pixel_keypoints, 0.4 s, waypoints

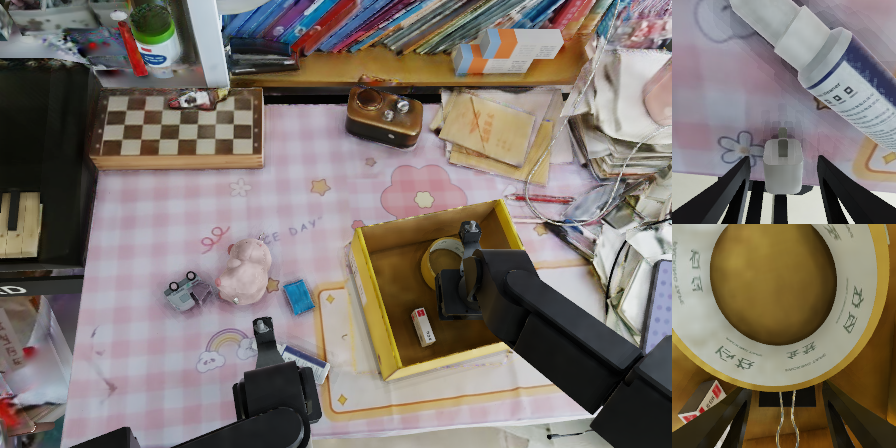R 192 132 785, -8 42 90, 100 2 8, 55. L -80 257 702, -7 43 90, 97 -18 17, 51. Camera 772, 8 -42 -90

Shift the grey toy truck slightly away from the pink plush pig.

R682543302615591331673592334 L405689418456698435382741426
